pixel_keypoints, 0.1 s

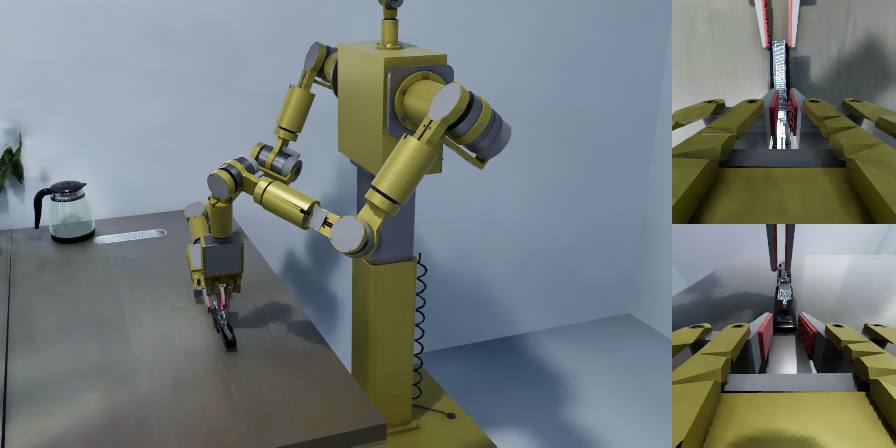R -302 201 1941, 27 68 -68, -96 10 -28, 28. L -270 191 1844, -8 79 61, 96 -10 26, 11. Base. Camera 872, 0 -94 -34

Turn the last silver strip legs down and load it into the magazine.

R373568500388617499373621501 L386563500392619500382620501
